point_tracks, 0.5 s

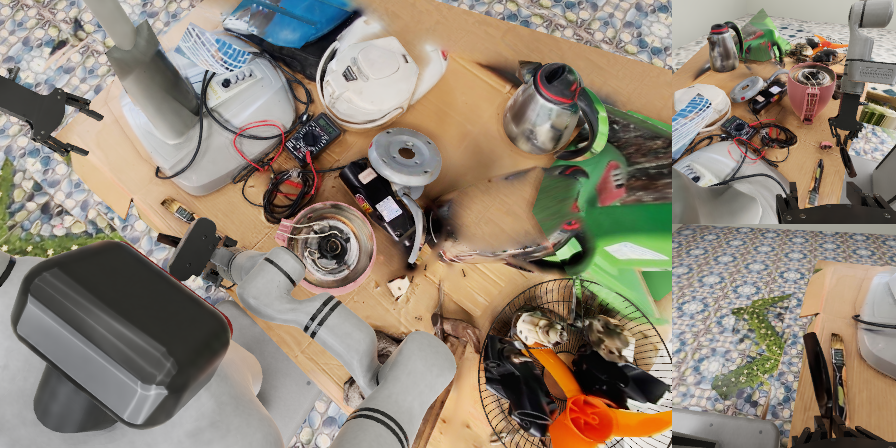R -236 63 879, -49 -2 87, 42 -88 21, 15. L -403 -148 735, 68 35 64, -25 94 -24, 59. Camera 960, 0 -25 -97
0: (230.8, 262.8, 0.774)
1: (208.3, 264.9, 0.875)
2: (217.1, 248.6, 0.883)
10: (-2.0, 91.8, 0.658)
11: (75.1, 153.9, 0.725)
12: (94.0, 110.1, 0.744)

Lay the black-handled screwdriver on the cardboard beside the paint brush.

0: (216.0, 260.6, 0.818)
1: (198.4, 254.0, 0.921)
2: (204.6, 245.9, 0.925)
10: (-1.9, 91.8, 0.658)
11: (75.1, 154.1, 0.725)
12: (94.1, 110.1, 0.744)
